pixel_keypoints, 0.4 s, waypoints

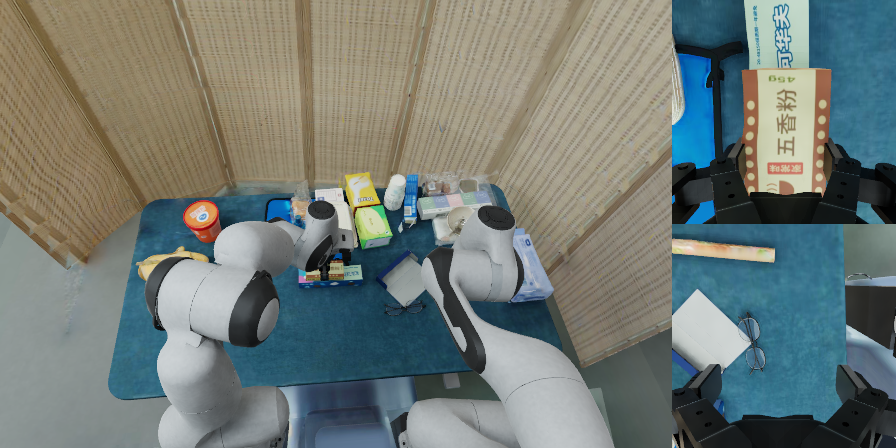R 293 169 1006, -3 56 83, -4 83 -56, 85. L -37 143 1248, 0 55 84, 4 84 -55, 52. Camera 1225, 3 -54 -84

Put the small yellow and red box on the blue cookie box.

R626565500 L496541514496581515494554510
